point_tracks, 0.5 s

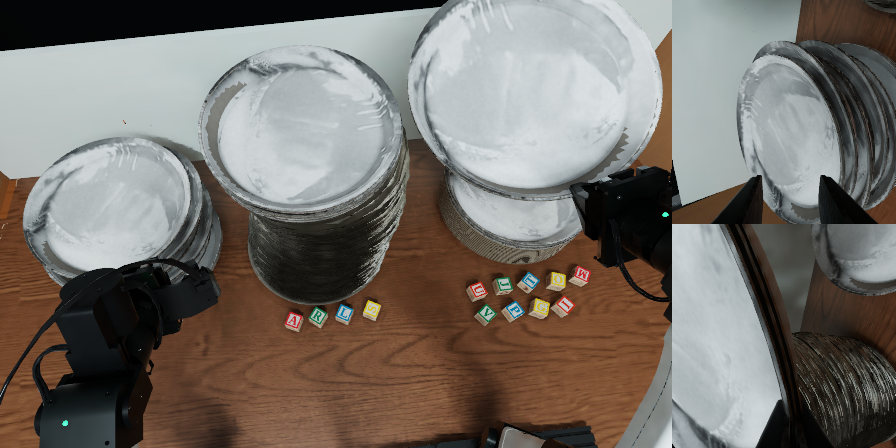R 304 -41 520, -13 -44 89, 27 84 46, 4. L -263 69 613, -15 -46 87, 20 85 48, 28. Camera 912, -2 -46 -89
0: (660.0, 236.0, 0.413)
1: (580.9, 181.9, 0.514)
2: (580.9, 199.3, 0.525)
10: (134.4, 326.0, 0.508)
11: (163.1, 283.5, 0.624)
12: (149.7, 257.6, 0.601)

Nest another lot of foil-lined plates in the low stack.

0: (637.4, 226.4, 0.521)
1: (586.0, 193.8, 0.631)
2: (584.1, 206.7, 0.638)
10: (140.1, 291.1, 0.618)
11: (159.8, 273.0, 0.737)
12: (143.0, 255.0, 0.722)
